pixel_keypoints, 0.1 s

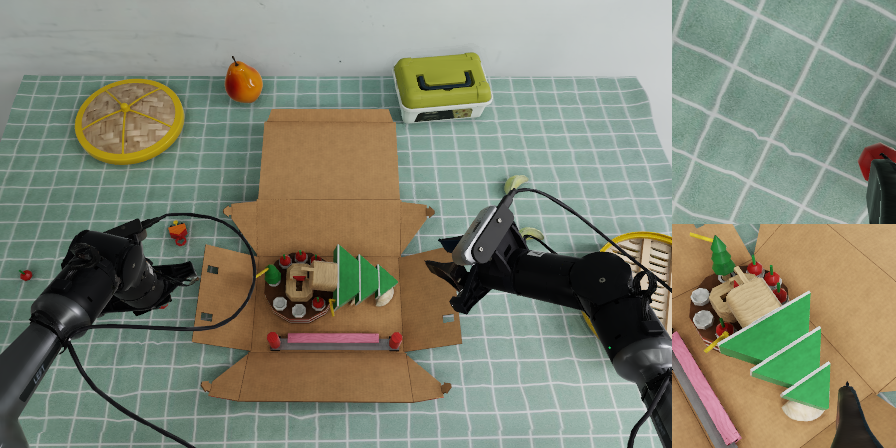R 148 45 720, -64 -11 76, 58 -71 39, 35. L -273 115 788, -6 35 94, 90 -38 20, 3. Camera 851, 0 -47 -88

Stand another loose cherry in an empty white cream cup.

R683570500596568501614528498 L321580505347606503336612505
